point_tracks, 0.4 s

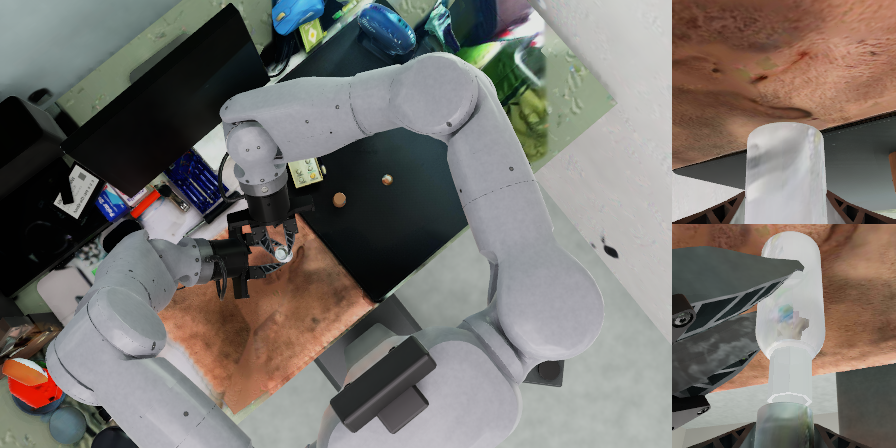R -94 46 1241, 15 74 65, 97 -24 4, 20. L -95 54 1303, 80 -2 60, -9 -99 8, 28. Camera 1366, 0 -9 -100
0: (265.8, 196.6, 1.162)
1: (269.4, 253.6, 1.240)
2: (292.5, 248.0, 1.241)
10: (223.0, 257.5, 1.230)
11: (281.8, 240.8, 1.305)
12: (284.0, 267.5, 1.301)

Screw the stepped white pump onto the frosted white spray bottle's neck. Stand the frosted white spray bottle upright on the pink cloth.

0: (267.1, 197.9, 1.178)
1: (276.5, 252.8, 1.256)
2: (287.9, 250.0, 1.257)
10: (223.0, 257.4, 1.230)
11: (282.4, 248.5, 1.304)
12: (283.4, 259.7, 1.302)
